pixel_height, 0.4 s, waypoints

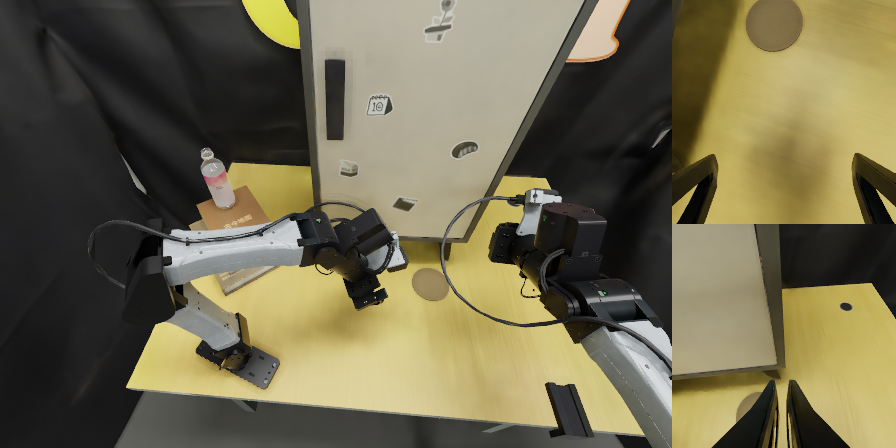R 326 472 377, 10 48 87, 99 2 -13, 9. L 75 610 342, 43 88 18, 28 7 -96, 94. Camera 781, 0 77 64, 100 0 0

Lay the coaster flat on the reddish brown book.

R549249295491513500501 L397283123491495517501
